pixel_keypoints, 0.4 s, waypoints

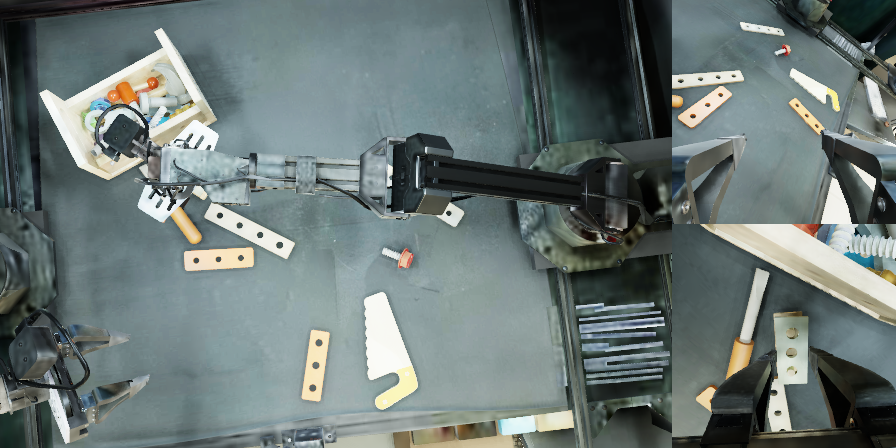R -233 -74 1062, -15 -1 99, 54 -84 7, 29. L -267 177 888, 83 -22 51, 50 71 -49, 61. Camera 1097, 0 -9 -100

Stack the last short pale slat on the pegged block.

R348425508350439508357423506 L201749500308740500287665500
